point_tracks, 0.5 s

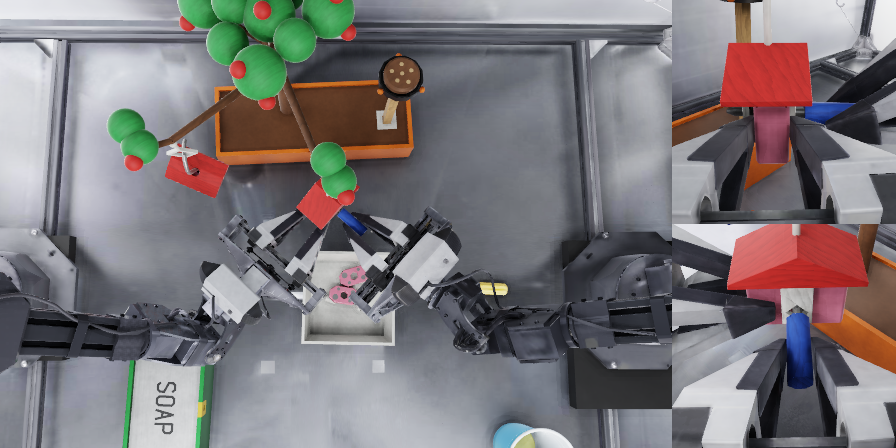R 24 0 721, -70 -58 42, 67 -74 10, 13. L -24 -10 719, 66 -74 12, 75 65 -12, 18. Camera 883, 2 -14 -99
0: (426.4, 282.1, 0.671)
1: (346.1, 233.7, 0.719)
2: (363.0, 214.8, 0.722)
10: (253.5, 286.7, 0.705)
11: (328.0, 225.8, 0.717)
12: (306.1, 206.7, 0.721)

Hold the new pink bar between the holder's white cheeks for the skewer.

0: (418.6, 276.4, 0.673)
1: (342.2, 224.4, 0.721)
2: (352.9, 212.7, 0.723)
10: (255.1, 287.4, 0.705)
11: (325.7, 223.1, 0.718)
12: (311.2, 210.5, 0.721)
